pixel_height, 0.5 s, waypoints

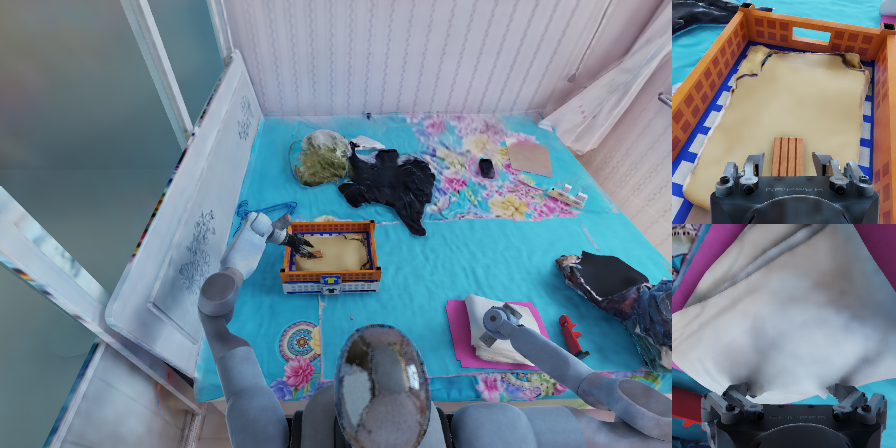R 639 1150 549, 51 77 39, -61 1 79, 91. L -98 1079 828, 62 76 19, 29 0 -96, 53. Camera 1236, 0 74 67, 100 0 0

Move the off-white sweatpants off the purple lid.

R501301153500505501460 L291249216500459500501
